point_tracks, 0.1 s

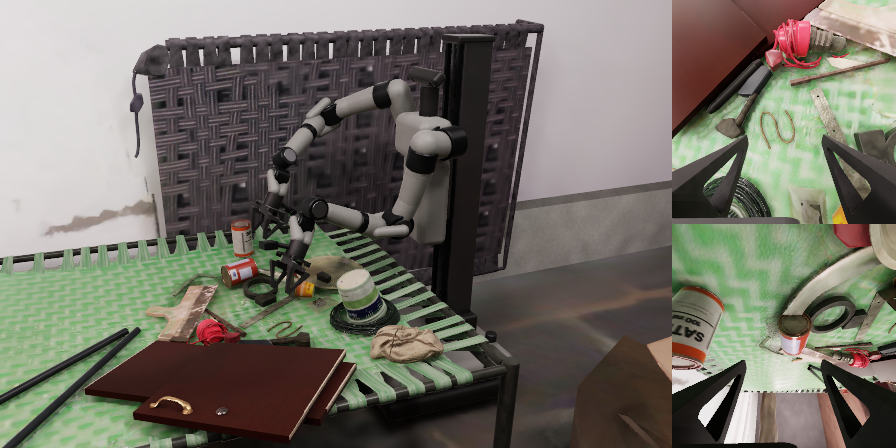R -246 24 1972, -40 91 9, 49 29 -82, 89. L -152 174 1687, -38 91 -15, -52 -8 85, 89. Camera 848, 0 -94 -34
0: (274.7, 197.5, 1.961)
1: (253.8, 226.4, 2.017)
2: (266.9, 236.7, 1.927)
10: (298.1, 247.0, 1.705)
11: (272.8, 283.6, 1.733)
12: (290.4, 290.2, 1.641)

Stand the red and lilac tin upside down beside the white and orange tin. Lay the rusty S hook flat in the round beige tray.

0: (273.0, 201.4, 1.949)
1: (252.1, 230.6, 2.003)
2: (265.6, 240.9, 1.915)
10: (297.8, 251.3, 1.704)
11: (272.1, 287.8, 1.731)
12: (293.6, 295.8, 1.645)
